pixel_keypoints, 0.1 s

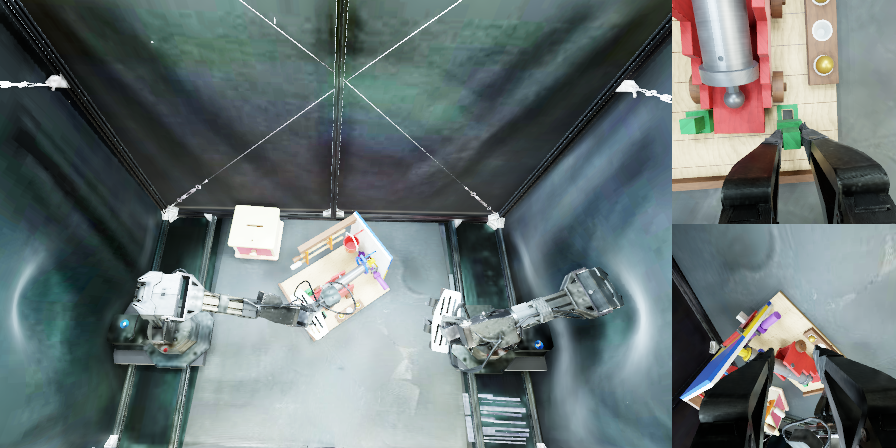R 247 235 1022, -13 2 99, -24 97 -5, 30. L -52 280 1183, 32 20 93, 56 75 -35, 12. Camera 1248, 2 -44 -90

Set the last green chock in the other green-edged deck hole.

R610646500593615500589646500 L469633501487636502484629498
